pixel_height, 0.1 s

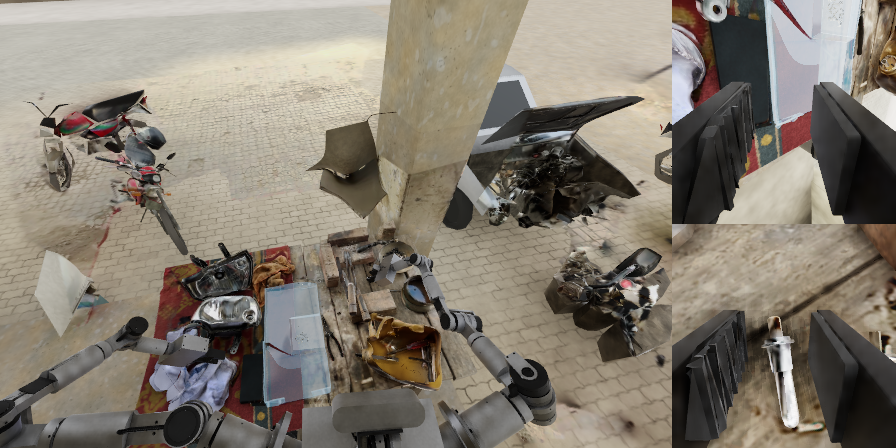R 166 1187 787, -52 81 25, 39 -4 92, 33. L -420 1019 349, 63 77 11, 76 -64 11, 30. Camera 1206, -1 72 70, 100 1 0

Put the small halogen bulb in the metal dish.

R371276019501501500499 L218357187500500500499
